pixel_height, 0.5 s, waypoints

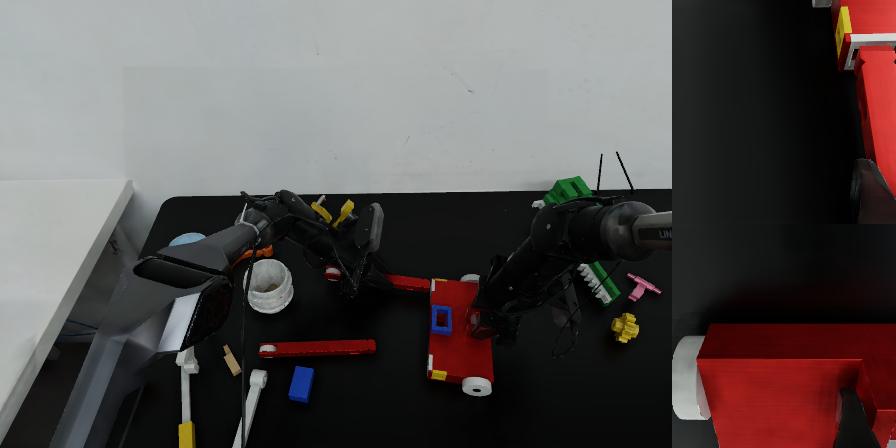R 197 585 329, -26 96 5, -18 0 -98, 36. L 60 604 427, 76 64 -14, -20 1 -98, 18. Camera 635, -3 73 68, 100 4 0

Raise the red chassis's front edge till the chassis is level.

R481321050500500500464 L386282024498500501482
